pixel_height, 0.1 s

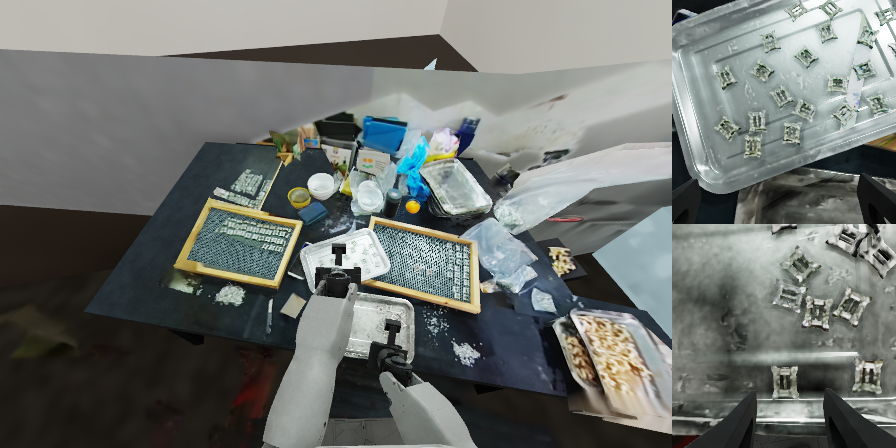R 144 895 187, 1 88 47, 98 8 -17, 39. L 12 806 388, 2 83 56, 100 0 -3, 89. Base. Camera 943, 1 81 59, 100 -1 0

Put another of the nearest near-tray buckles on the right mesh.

R382350041500499499501 L338275137 B500500500
